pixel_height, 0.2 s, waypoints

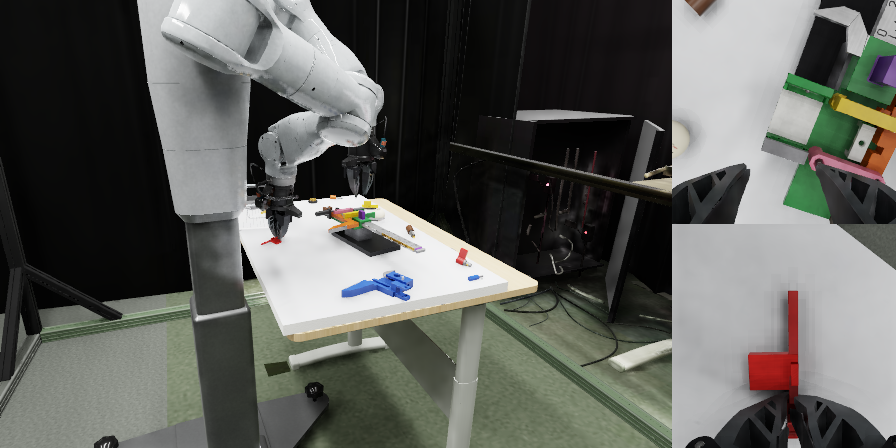R -155 407 1119, -10 99 12, -78 -16 61, 6. L 68 304 1192, 1 100 0, -63 0 -77, 39. Camera 422, 0 32 95, 100 0 0

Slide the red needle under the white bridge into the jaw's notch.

R279229030500500499494 L360192118500500500501
